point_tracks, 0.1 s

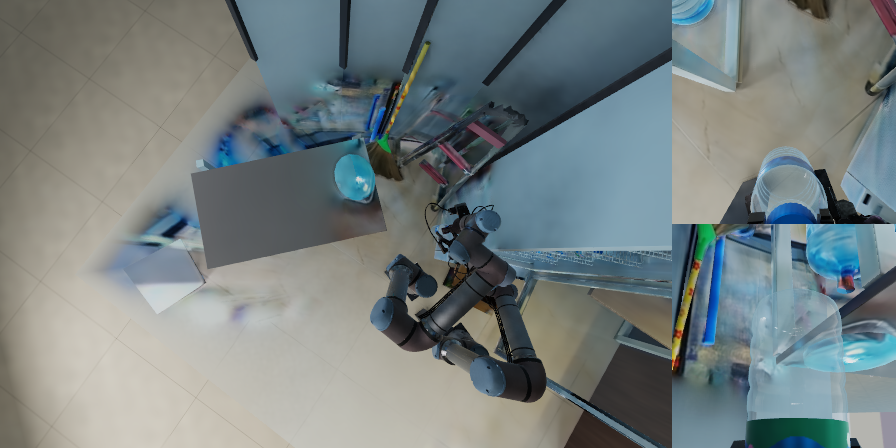R 502 28 1260, -53 -73 43, -83 56 -6, 52. L 504 22 1183, 0 11 99, 97 -25 2, 30. Camera 1488, 0 -10 -99
0: (461.1, 249.6, 1.208)
1: (448.7, 225.6, 1.262)
2: (436.4, 234.3, 1.258)
10: (462.4, 226.4, 1.064)
11: (455.1, 227.6, 1.184)
12: (444.3, 230.4, 1.183)

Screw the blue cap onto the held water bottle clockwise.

0: (460.9, 249.4, 1.211)
1: (445.2, 227.8, 1.264)
2: (439.5, 231.8, 1.262)
10: (463.0, 226.3, 1.059)
11: (457.9, 226.8, 1.179)
12: (442.6, 230.9, 1.177)
